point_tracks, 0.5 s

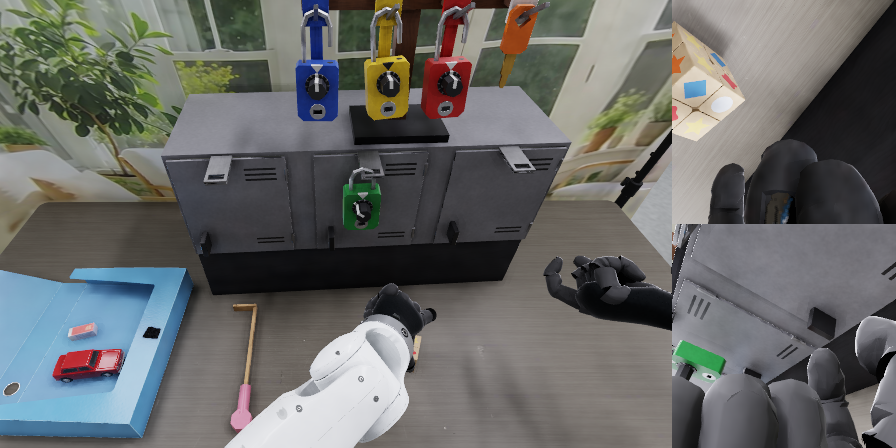R 354 58 594, -7 -52 85, 100 -5 5, 20, tips -31 -140 196, -20 -157 192, -16 -120 109, -5 -119 103, 9 -115 89. L 109 200 667, 0 72 69, 35 -65 68, 63, tips -56 137 179, -38 207 181, -9 140 101, 4 137 77, 16 137 66. Camera 697, 0 -73 -69
0: (622.5, 319.0, 0.492)
1: (555.0, 262.6, 0.593)
2: (580.3, 261.3, 0.595)
3: (-0.031, -0.140, 0.196)
4: (-0.020, -0.157, 0.192)
5: (-0.016, -0.120, 0.109)
6: (-0.005, -0.119, 0.103)
7: (0.009, -0.115, 0.089)
10: (408.9, 299.6, 0.584)
11: (405.1, 321.2, 0.695)
12: (393.8, 362.3, 0.639)
13: (-0.056, 0.137, 0.179)
14: (-0.038, 0.207, 0.181)
15: (-0.009, 0.140, 0.101)
16: (0.004, 0.137, 0.077)
17: (0.016, 0.137, 0.066)

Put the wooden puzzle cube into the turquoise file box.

0: (622.5, 319.1, 0.492)
1: (554.0, 262.6, 0.593)
2: (581.2, 261.2, 0.595)
3: (-0.030, -0.141, 0.196)
4: (-0.019, -0.156, 0.192)
10: (409.9, 291.2, 0.621)
11: (403.6, 321.0, 0.725)
12: (395.1, 358.3, 0.659)
